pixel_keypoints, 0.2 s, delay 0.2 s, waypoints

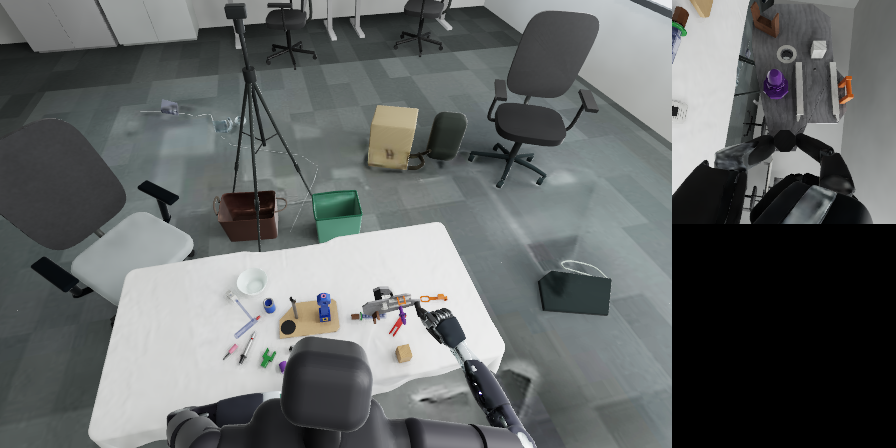R 261 273 1027, -60 -58 55, -14 -60 -79, 18, tips 17 21 127, 21 69 146, 6 38 86, -11 34 83, -29 33 81. L -75 477 1058, 8 -36 93, 99 9 -5, 37, tips -35 5 128, -34 73 145, -11 34 84, 6 36 82, 22 39 80. Camera 1186, 0 -63 -78

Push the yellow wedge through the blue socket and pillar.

R613674500582631493583627507t500500500i500500500 L472759529485715526470712526t500501500i500499500
